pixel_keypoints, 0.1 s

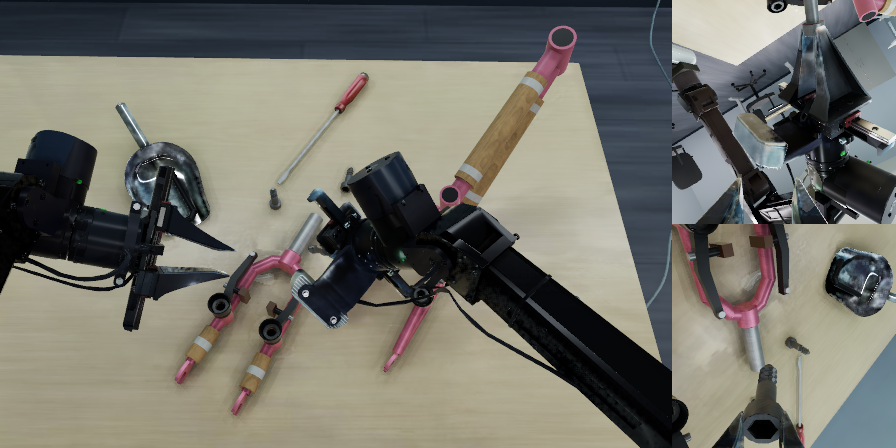R -5 30 719, -50 8 86, -64 -70 -31, 20. L -125 40 616, 90 21 38, 22 -98 2, 26. Camera 849, 0 -50 -86

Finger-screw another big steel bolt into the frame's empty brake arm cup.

R538522516516545523502539534 L269522500390520500380589500
